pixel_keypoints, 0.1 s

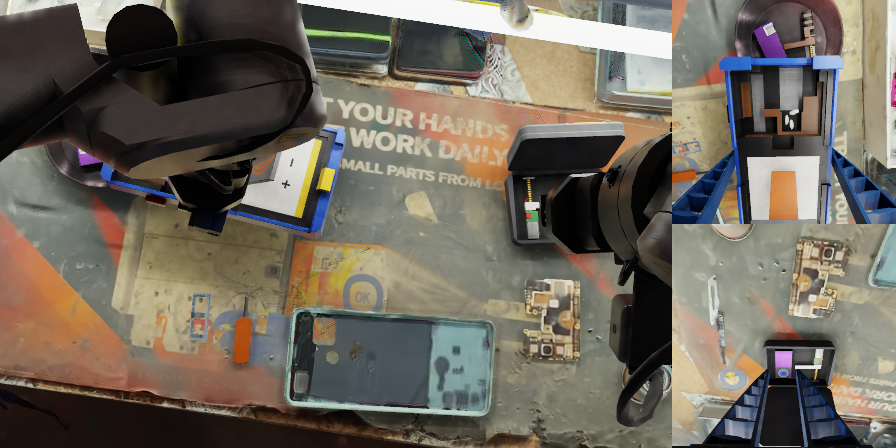R 205 -13 760, -1 3 100, -100 5 -1, 27. L -90 -54 766, -19 15 97, 24 -95 20, 88. Camera 789, 0 -19 -98

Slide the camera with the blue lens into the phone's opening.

R805466500782475500729478500 L401339497403315496373481499
